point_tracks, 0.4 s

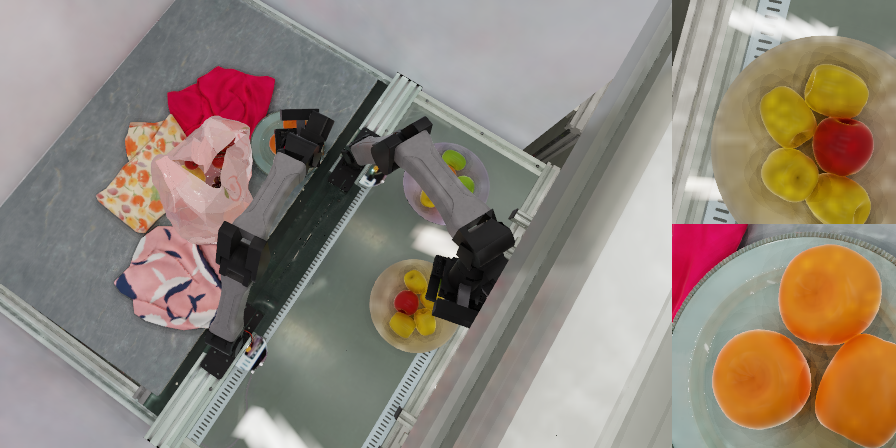R -119 -171 1041, -31 -30 90, 95 -11 29, 59. L 256 127 839, -7 57 82, -94 -31 14, 60. Camera 1053, 0 -19 -98
0: (302.9, 169.2, 0.932)
1: (278.4, 162.5, 1.029)
2: (306.9, 160.8, 1.052)
10: (471.1, 253.8, 0.741)
11: (434.0, 275.5, 0.845)
12: (469.5, 287.4, 0.834)

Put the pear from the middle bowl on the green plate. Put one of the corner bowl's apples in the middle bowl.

0: (300.3, 168.4, 0.958)
1: (278.2, 162.7, 1.056)
2: (303.5, 161.5, 1.077)
10: (471.1, 253.8, 0.741)
11: (435.5, 276.0, 0.844)
12: (467.9, 286.9, 0.834)
